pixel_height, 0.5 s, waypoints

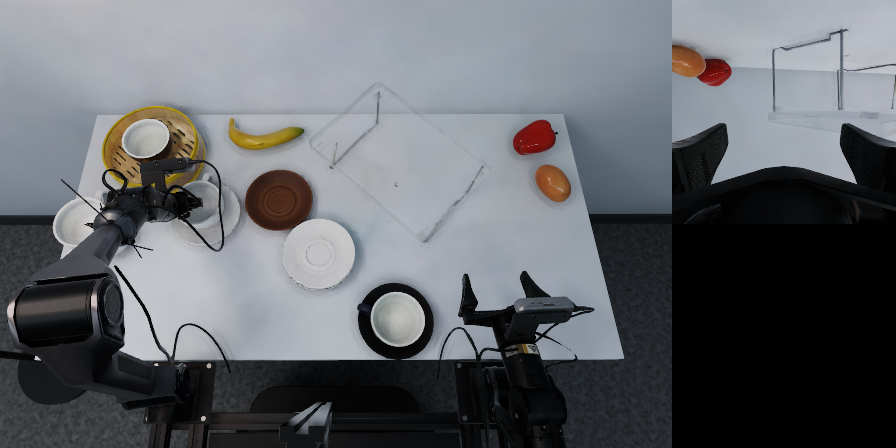R 291 737 186, -2 31 95, -100 4 -4, 100. L -348 816 368, -9 92 39, -99 -3 -15, 33. Camera 881, 0 93 37, 100 0 0

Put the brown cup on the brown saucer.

R496280144500500500501 L168203109499499500501
